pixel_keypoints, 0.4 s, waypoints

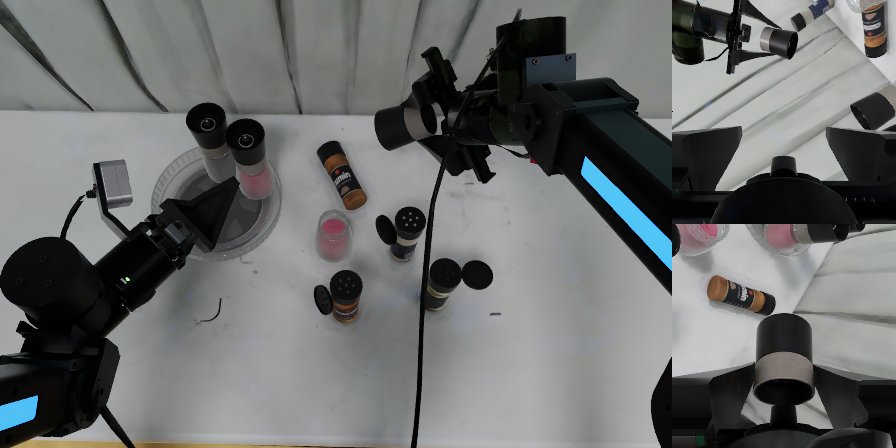R 101 -129 647, -50 -15 85, -47 -78 -41, 51. L -124 -31 548, 63 -67 40, -45 10 89, 79. Camera 719, -1 -44 -90

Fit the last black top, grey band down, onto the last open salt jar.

R651327460566357436559294446 L330553523397440514411401499
